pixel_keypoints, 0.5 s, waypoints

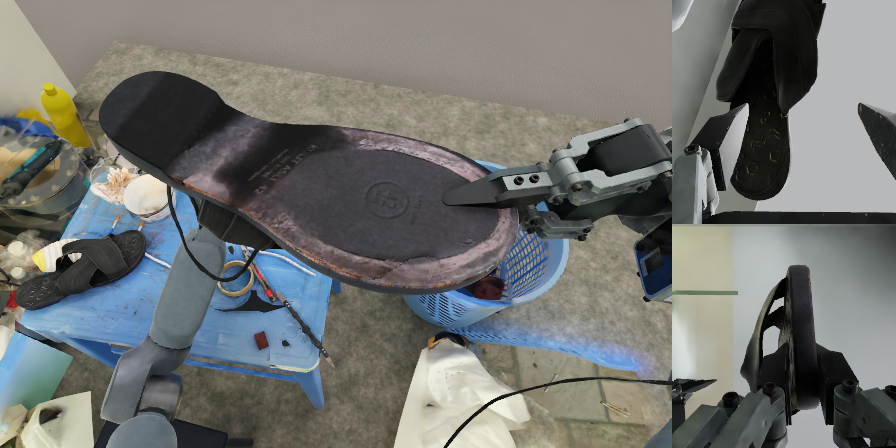R 73 -11 257, -98 13 -16, 8 -47 -88, 15. L -59 -51 393, 40 -3 -92, 52 -81 26, 70. Camera 866, 0 -51 -86

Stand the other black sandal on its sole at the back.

R787439500613485476623461528 L333479638368364751308417680
